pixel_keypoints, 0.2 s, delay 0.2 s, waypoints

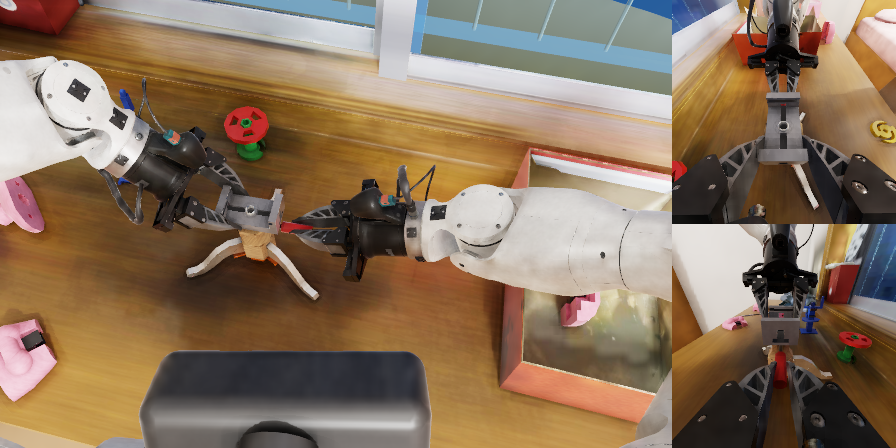R -45 10 864, -93 0 36, 19 -86 48, 14. L -137 -19 847, 70 46 54, -19 86 -48, 44. Camera 854, -1 -49 -87

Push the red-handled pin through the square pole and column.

R554512500470521504473501496 L324412500397488513402469488
